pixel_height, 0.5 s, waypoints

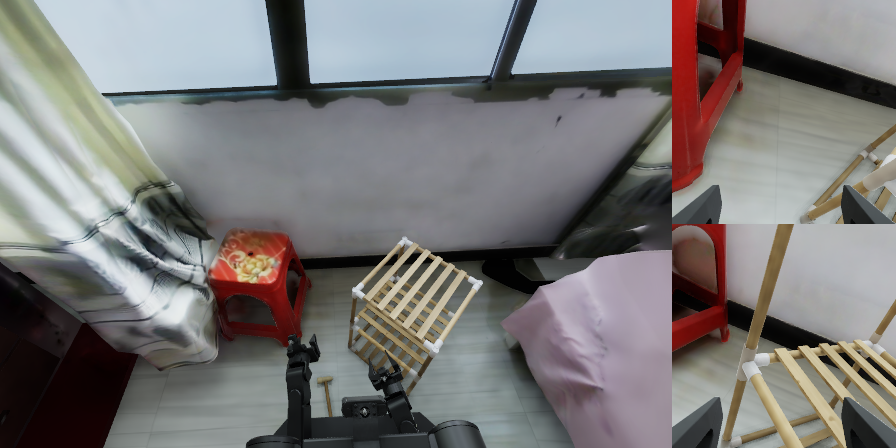R 137 1127 404, -28 11 95, 91 -28 30, 62. L -128 1153 485, 8 38 92, 94 -34 6, 61. Camera 1528, -1 73 69, 100 1 0

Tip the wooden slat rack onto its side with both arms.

R385350464517508437501 L342351323498505443501
